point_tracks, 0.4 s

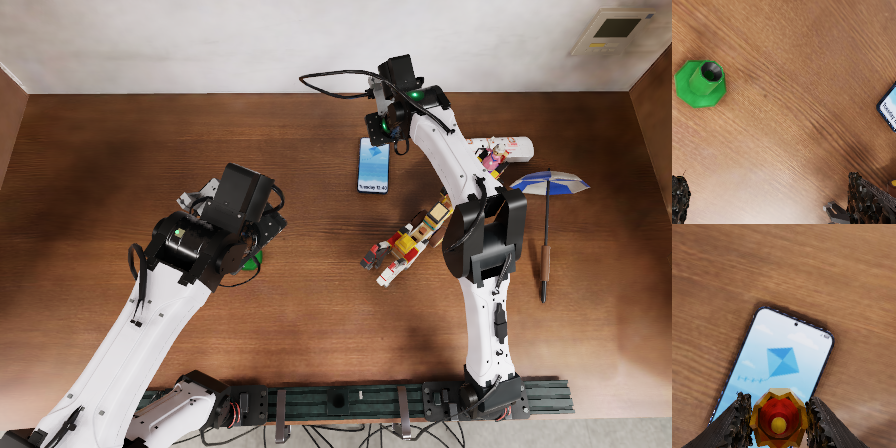R 103 -207 904, -14 -6 99, 96 -27 12, 23. L -140 13 684, 0 -6 100, 72 -69 -4, 74. Camera 860, 1 -39 -92
0: (397.0, 121.8, 0.785)
1: (372.7, 134.5, 0.902)
2: (390.7, 129.9, 0.907)
10: (236.5, 238.8, 0.564)
11: (273.6, 212.5, 0.682)
12: (234.2, 250.7, 0.686)

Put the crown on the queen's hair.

0: (432.9, 106.3, 0.725)
1: (401.3, 118.7, 0.840)
2: (419.1, 114.3, 0.845)
10: (236.5, 238.8, 0.564)
11: (273.6, 212.6, 0.682)
12: (234.3, 250.6, 0.686)
